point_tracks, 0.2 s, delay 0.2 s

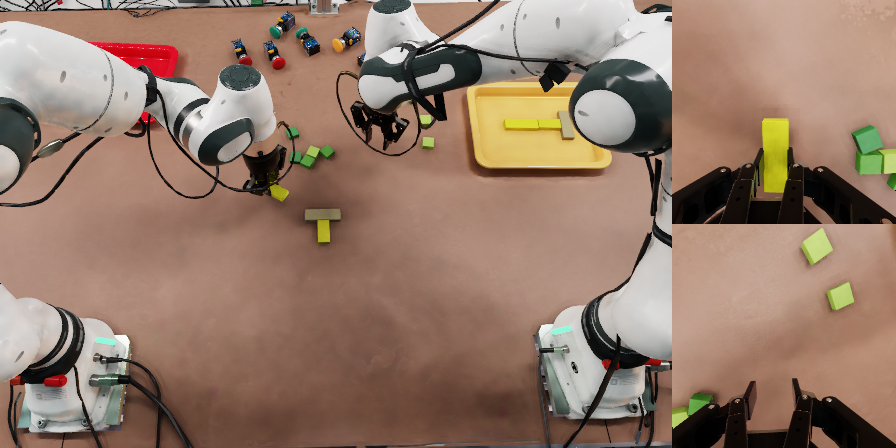R 99 -198 1129, 2 55 84, 86 42 -29, 44. L -154 -88 1105, 2 43 90, 52 -77 36, 27. Camera 1016, -1 -41 -91
0: (380.5, 103.7, 1.029)
1: (365.6, 136.9, 1.139)
2: (389.2, 146.7, 1.120)
10: (262.2, 158.1, 0.997)
11: (276.4, 179.2, 1.113)
12: (264.8, 194.3, 1.096)

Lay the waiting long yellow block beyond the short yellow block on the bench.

0: (398.6, 79.7, 1.041)
1: (383.5, 109.4, 1.158)
2: (403.7, 123.2, 1.136)
10: (276.8, 183.3, 0.960)
11: (287.0, 207.0, 1.072)
12: (279.7, 211.7, 1.067)
